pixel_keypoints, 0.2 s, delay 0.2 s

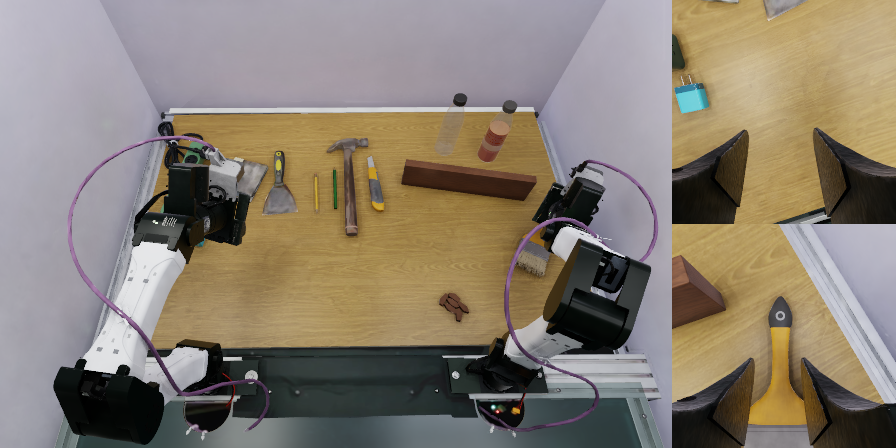R 527 -27 1016, 40 -36 84, 88 41 -24, 37. L -220 2 877, 20 -18 96, 95 27 -15, 52. Camera 942, 0 -50 -87

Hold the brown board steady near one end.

R718509495703474496730489494 L367515494412501493384489493
